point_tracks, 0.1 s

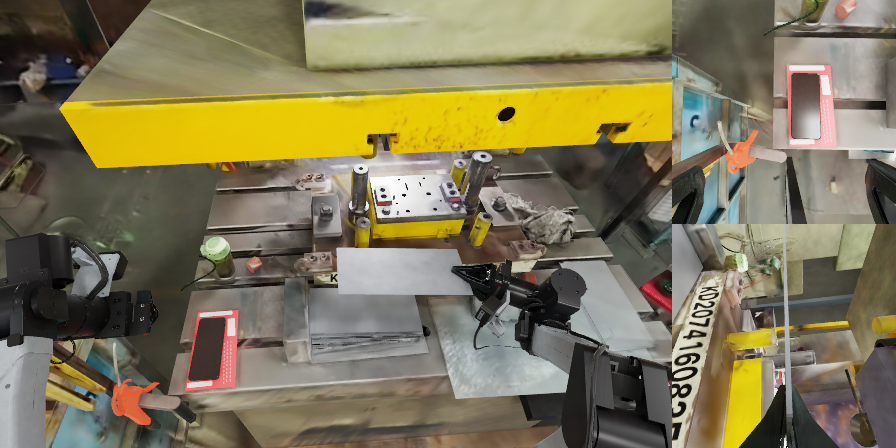R 253 100 748, -91 -31 26, 5 -72 -69, 2. L -366 158 618, -3 25 97, 100 -8 5, 98. Camera 870, -1 -67 -74
0: (518.3, 293.2, 0.717)
1: (456.5, 275.6, 0.755)
2: (459.5, 269.0, 0.740)
10: (76.0, 315.8, 0.502)
11: (157.9, 313.1, 0.621)
12: (87.3, 319.4, 0.615)

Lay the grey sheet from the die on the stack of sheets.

0: (497.2, 305.9, 0.762)
1: (439.4, 290.8, 0.795)
2: (441.7, 285.4, 0.782)
